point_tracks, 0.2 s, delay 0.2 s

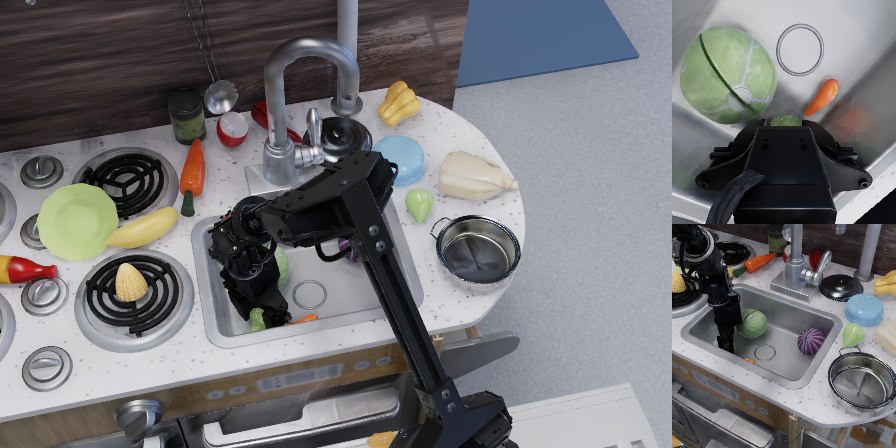R -91 111 1041, 13 65 75, 79 39 -48, 34. Camera 862, 0 -60 -80
0: (240.6, 253.7, 0.952)
1: (245.2, 305.8, 1.054)
2: (278.2, 325.2, 1.029)

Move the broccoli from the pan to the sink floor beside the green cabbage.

0: (240.2, 253.7, 0.952)
1: (240.8, 303.7, 1.057)
2: (281.8, 327.6, 1.026)
